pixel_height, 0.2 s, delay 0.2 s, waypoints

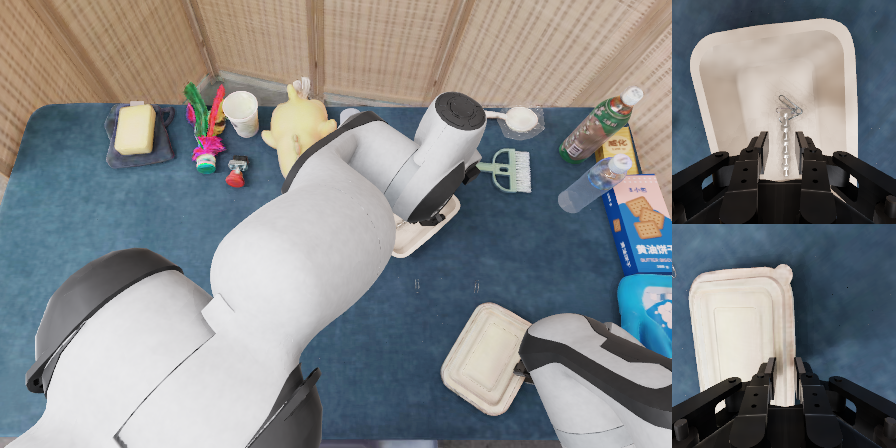R 346 788 18, -16 98 12, 80 20 -57, 16. L 157 786 327, -3 100 -2, 56 0 -83, 25. Camera 833, 1 93 36, 100 -1 0

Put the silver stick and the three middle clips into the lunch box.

R526361077501501501484 L402204110498500502501
